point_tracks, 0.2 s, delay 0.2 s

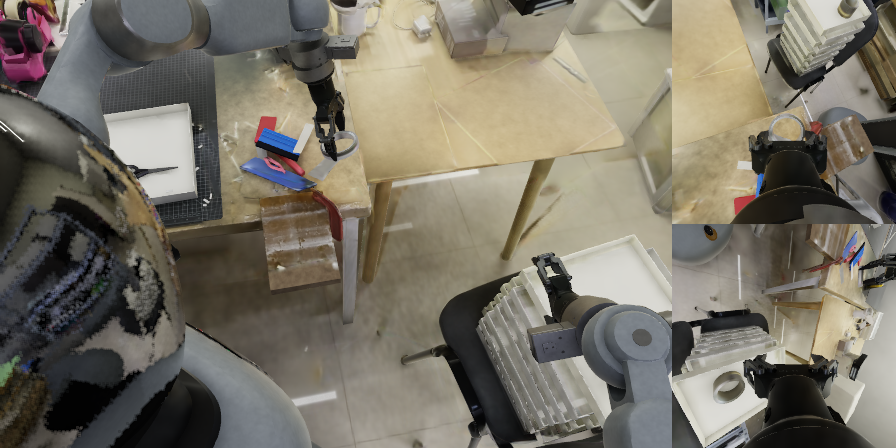R 346 109 887, 3 -13 99, -25 -96 -11, 101. L 8 -166 1104, 24 66 71, -20 75 -63, 82. Camera 950, 0 -52 -86
0: (567.4, 307.8, 0.768)
1: (545.8, 320.9, 0.894)
2: (531.4, 253.9, 0.880)
10: (325.0, 98.8, 1.019)
11: (334.7, 162.1, 1.072)
12: (344.1, 130.7, 1.137)

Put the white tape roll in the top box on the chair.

0: (545.2, 300.1, 0.777)
1: (513.6, 305.5, 0.909)
2: (509.9, 239.4, 0.877)
10: (327.1, 104.8, 1.003)
11: (347.6, 163.1, 1.051)
12: (353.9, 145.8, 1.093)
